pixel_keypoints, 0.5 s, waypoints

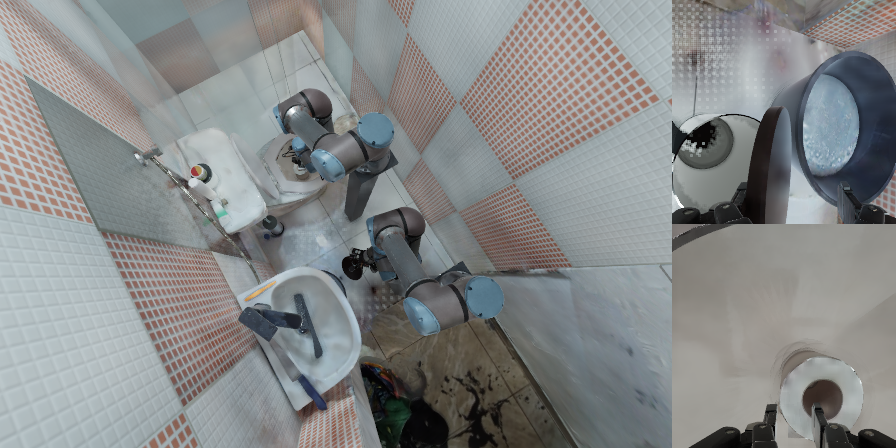R -190 -363 1966, 0 16 99, -100 1 0, 30. L 106 247 1861, -41 42 81, -72 39 -57, 70. Camera 2267, 0 -16 -99

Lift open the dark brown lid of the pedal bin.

R467400500473411500465411500 L529553500515567503524558497
